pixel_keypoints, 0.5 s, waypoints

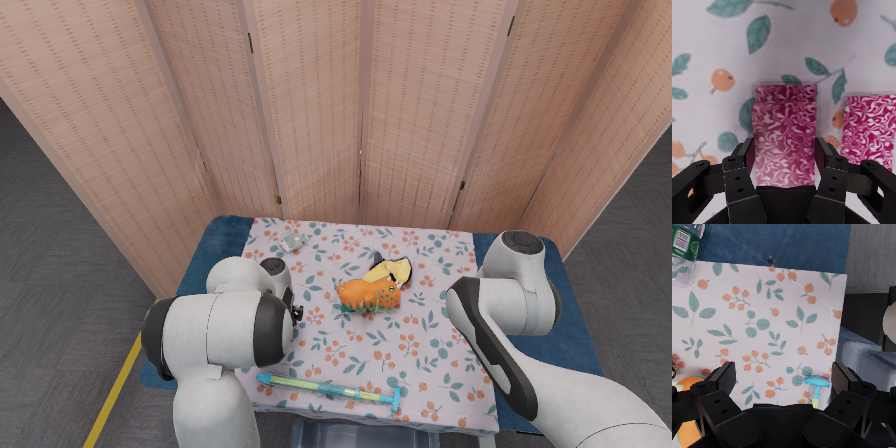R 336 249 877, 2 67 74, -5 74 -67, 85. L -171 324 1185, -1 66 76, -100 2 -4, 52. Camera 1134, -2 -66 -75

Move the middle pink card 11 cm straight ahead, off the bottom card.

L450582562445611557463609555
